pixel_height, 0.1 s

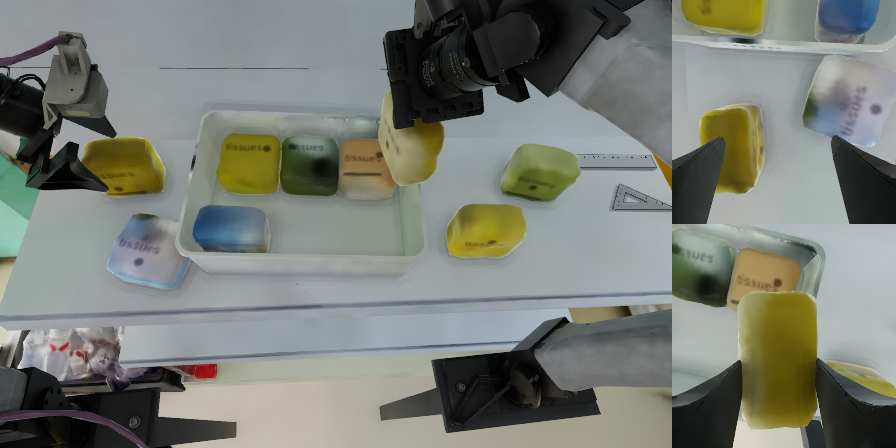R 123 374 360, -12 78 61, 97 -3 23, 52. L -289 438 325, 65 75 14, 8 11 -99, 82. Camera 618, 5 88 47, 100 -5 0

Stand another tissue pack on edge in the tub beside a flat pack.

R378123263501449502489 L097132161502498503504
